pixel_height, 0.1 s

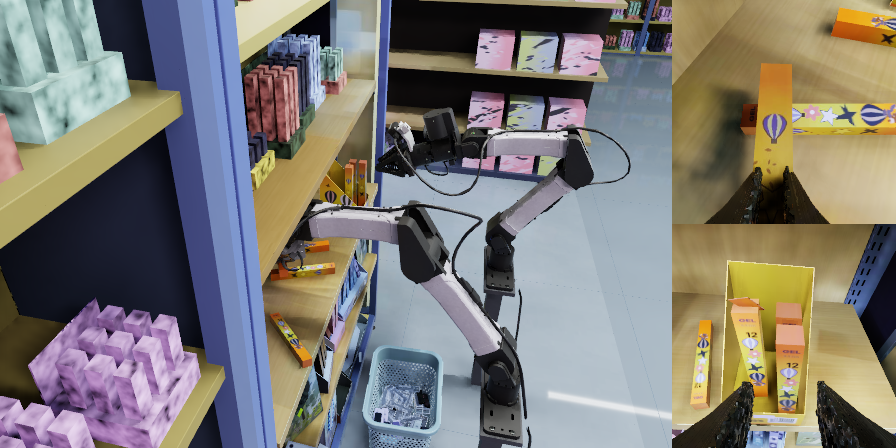R 119 628 1307, -90 36 24, 24 -6 97, 38. L -135 735 1057, -15 66 74, 98 1 19, 12. Camera 783, 0 53 85, 100 0 0

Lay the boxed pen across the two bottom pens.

R382163158501501501501 L280251048500500500488
